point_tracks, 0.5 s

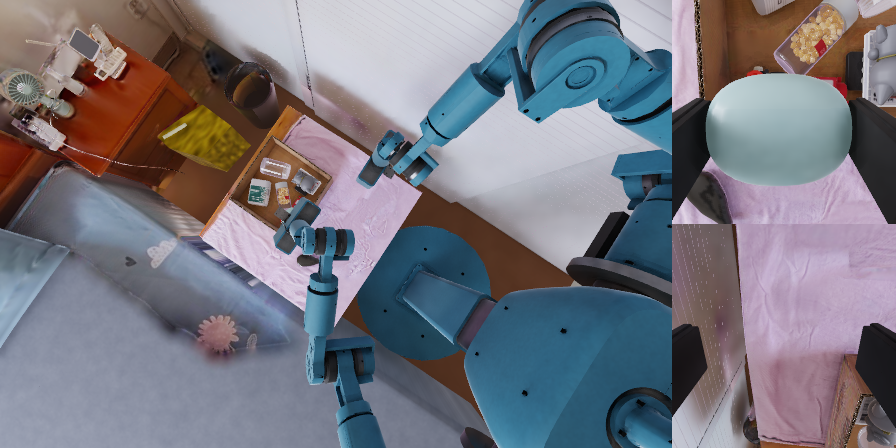R 110 -166 902, 0 -4 100, -55 83 3, 72. L -133 -18 903, -26 -18 95, 58 -81 1, 60. Camera 1052, 0 -5 -100
0: (379.1, 160.6, 0.782)
1: (382.1, 154.5, 0.901)
2: (364.7, 180.6, 0.903)
10: (296.4, 225.3, 0.789)
11: (298.8, 206.8, 0.903)
12: (283.0, 229.0, 0.903)

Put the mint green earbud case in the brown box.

0: (379.1, 160.5, 0.782)
1: (382.1, 154.4, 0.901)
2: (364.7, 180.6, 0.903)
10: (295.9, 224.8, 0.864)
11: (296.9, 209.4, 0.978)
12: (284.6, 226.9, 0.977)
